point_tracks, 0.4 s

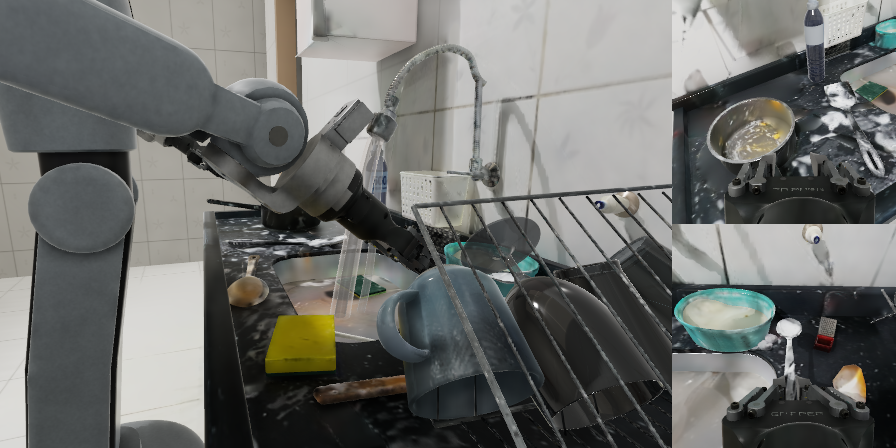R 138 73 495, 74 58 33, 30 16 -94, 13. L -291 -132 1080, 81 58 10, -12 33 -94, 42. Camera 245, 0 -98 -20
0: (378.0, 227.0, 0.455)
1: (438.1, 278.4, 0.510)
2: (452.7, 286.3, 0.479)
10: (193.5, 149.7, 1.068)
11: (226.0, 178.5, 1.051)
12: (234.4, 173.5, 1.109)

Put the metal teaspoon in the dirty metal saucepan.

0: (340.1, 216.3, 0.461)
1: (400.4, 268.4, 0.520)
2: (409.6, 271.4, 0.502)
10: (197.5, 149.9, 1.034)
11: (228.0, 180.6, 1.009)
12: (239.5, 174.4, 1.063)
